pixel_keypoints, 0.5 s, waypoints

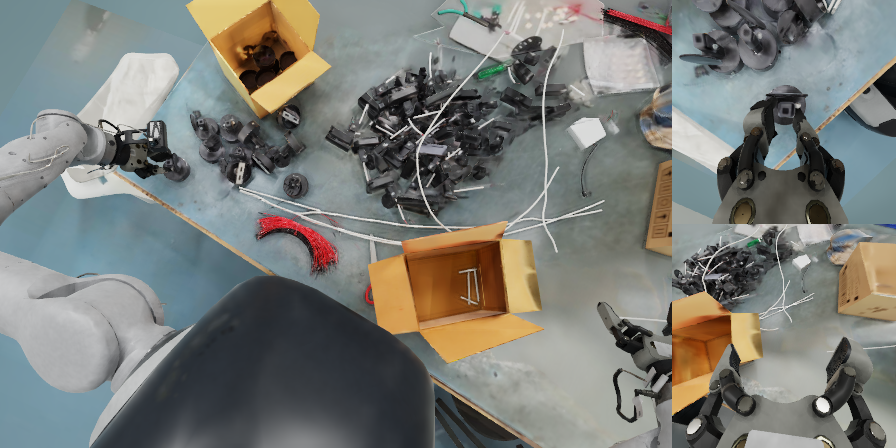R 529 148 672, 14 -67 73, 99 16 -5, 121. L -437 -153 986, 51 7 86, 17 97 -18, 21. Camera 1017, 0 -19 -98

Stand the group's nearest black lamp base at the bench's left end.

L259389521307404524305394520
